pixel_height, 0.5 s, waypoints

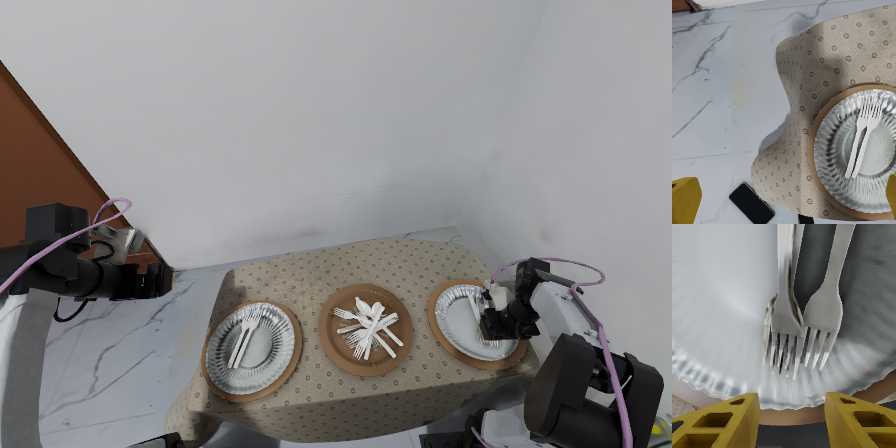R 390 720 291, 0 100 5, 100 0 2, 33. L -403 492 305, -4 88 46, 100 1 8, 94. Camera 795, -1 73 69, 100 2 0

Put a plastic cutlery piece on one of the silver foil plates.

R431298098494543502499 L139284303500500500501
